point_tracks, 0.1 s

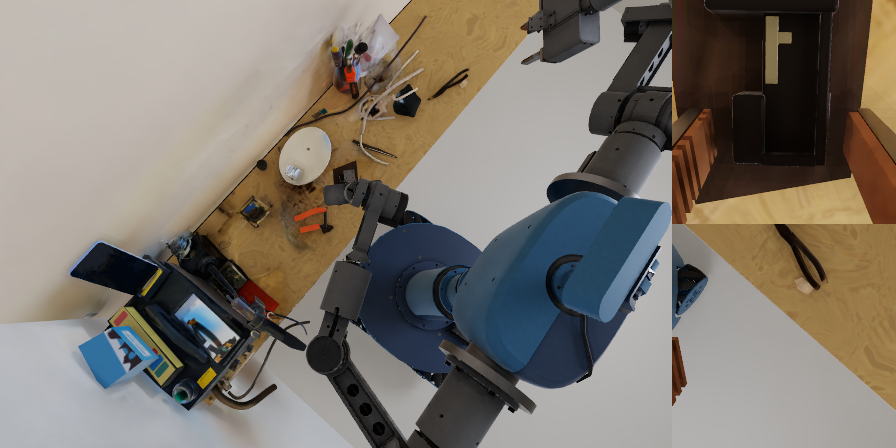R 411 -387 868, -28 3 96, 0 -100 3, 68. L 35 -82 1075, -3 -7 100, 99 -11 3, 41. Camera 1062, 0 -19 -98
0: (575.3, 13.6, 0.752)
1: (528.4, 63.7, 0.866)
2: (527.6, 23.2, 0.869)
10: (352.7, 192.9, 0.956)
11: (360.6, 191.9, 1.076)
12: (337.9, 194.3, 1.074)

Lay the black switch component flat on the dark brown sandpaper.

0: (575.4, 13.5, 0.752)
1: (528.4, 63.6, 0.866)
2: (527.6, 23.1, 0.869)
10: (352.7, 192.9, 0.955)
11: (361.6, 191.8, 1.076)
12: (336.9, 194.4, 1.074)
